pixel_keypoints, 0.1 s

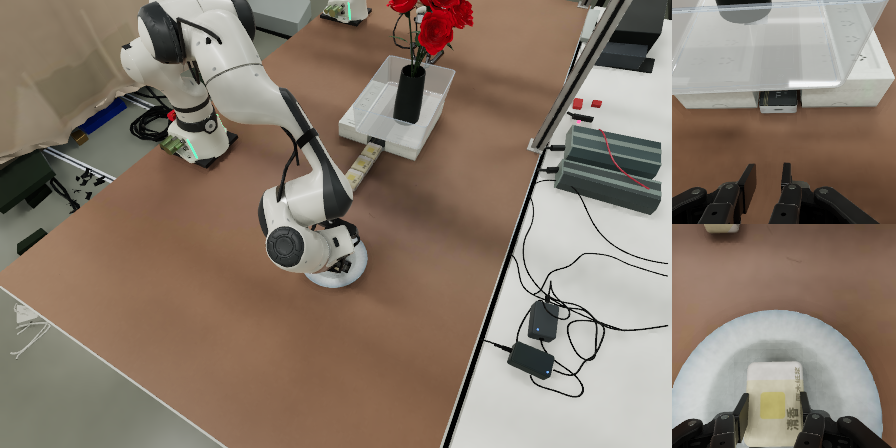R -8 92 964, 25 13 96, 89 37 -28, 46. L 323 -596 1399, -29 91 30, -88 -37 28, 27. Camera 872, -2 -58 -81

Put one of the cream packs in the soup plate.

R484548500483542503512561497 L594222500576268501589274499
